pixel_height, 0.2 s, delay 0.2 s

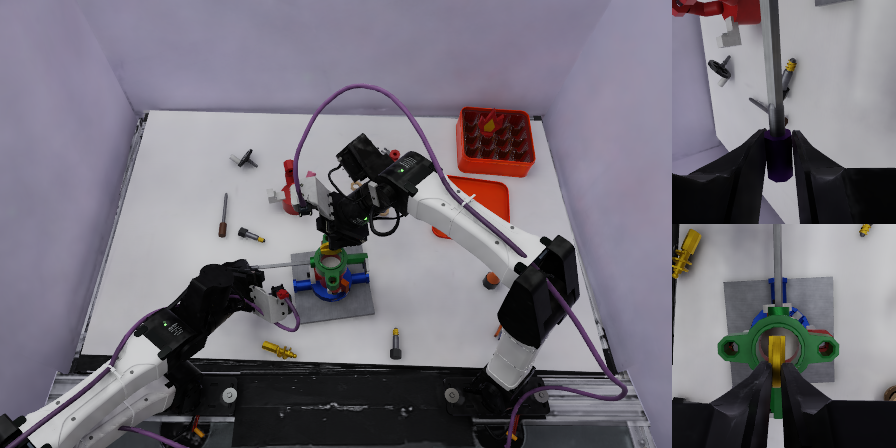R -4 764 414, -65 76 -7, -8 2 100, 6. L -183 847 397, 39 54 74, 5 79 -61, 17. Camera 965, 0 86 51, 100 0 0

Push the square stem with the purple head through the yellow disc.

R332244195503499494494 L244268118500500500483
